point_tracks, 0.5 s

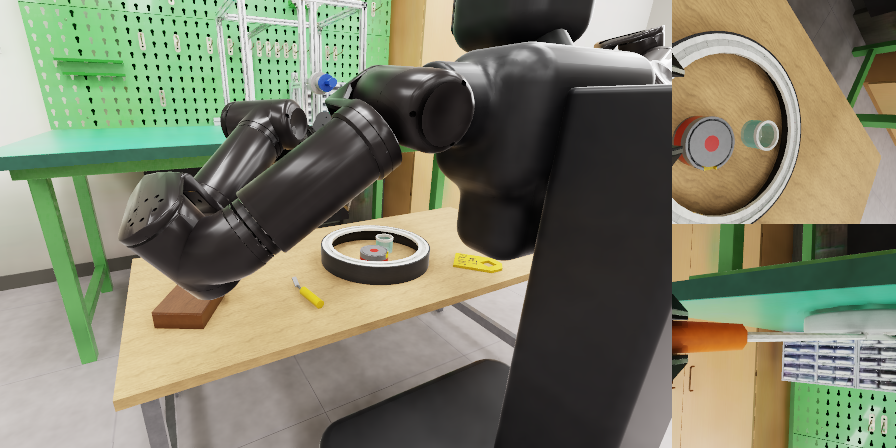R 454 -374 1224, -9 -29 95, -3 -96 -29, 22. L 4 -52 825, 34 35 87, 90 14 -41, 43. Camera 120, 0 -94 -33
0: (481.8, 117.2, 1.110)
1: (464.8, 123.7, 1.230)
2: (465.7, 111.2, 1.218)
10: (318.0, 178.8, 0.720)
11: (349.9, 203.8, 0.812)
12: (325.9, 200.6, 0.838)

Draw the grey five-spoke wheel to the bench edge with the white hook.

0: (502.0, 117.7, 1.059)
1: (482.1, 122.3, 1.178)
2: (482.9, 113.5, 1.170)
10: (318.0, 178.9, 0.720)
11: (349.6, 203.8, 0.812)
12: (326.1, 200.7, 0.838)
